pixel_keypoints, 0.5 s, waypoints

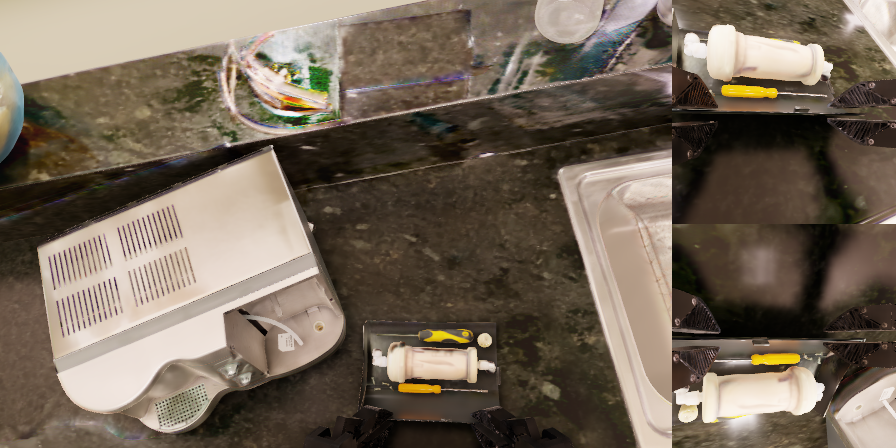R 217 291 938, -36 -14 92, -5 -98 -17, 12. L 69 297 962, 56 -17 81, 5 98 17, 12. Camera 1042, -16 -39 -91

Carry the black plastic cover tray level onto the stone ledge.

R698849502646803500646784503 L503845500547801499546783501
